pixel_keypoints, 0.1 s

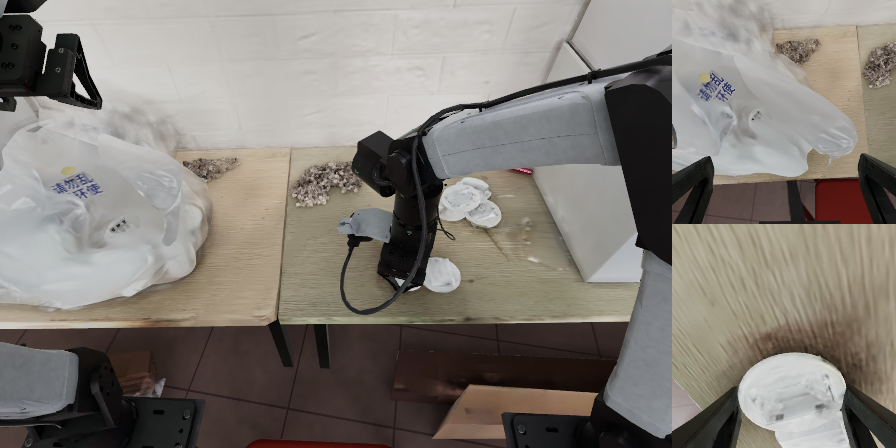R 111 73 620, 4 64 77, 33 -73 60, 68. L -321 -139 426, 4 20 98, 100 0 -4, 98. Camera 552, -2 -62 -78

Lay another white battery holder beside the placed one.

R577492497562604492575529503
